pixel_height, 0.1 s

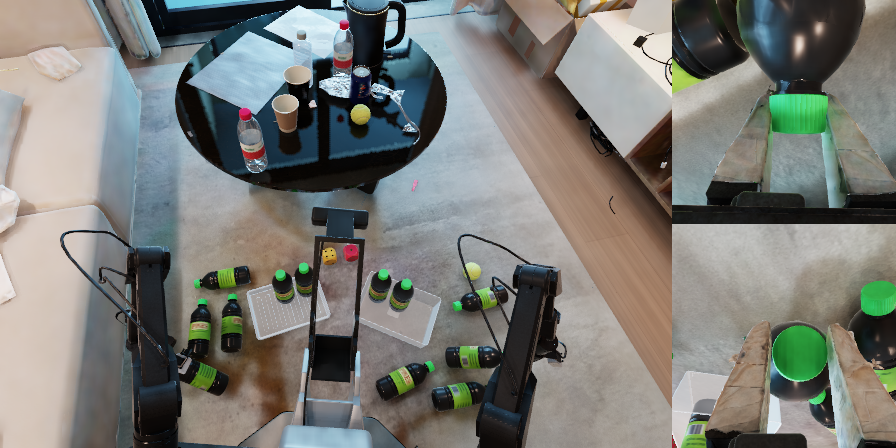R 538 1190 270, -7 100 1, -15 0 -99, 31. L -465 1188 251, 9 100 -3, -32 0 -95, 30. Camera 1309, 2 85 53, 100 -2 0

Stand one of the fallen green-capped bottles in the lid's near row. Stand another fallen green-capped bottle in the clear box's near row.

R502351168502501503495 L176363168499499495495
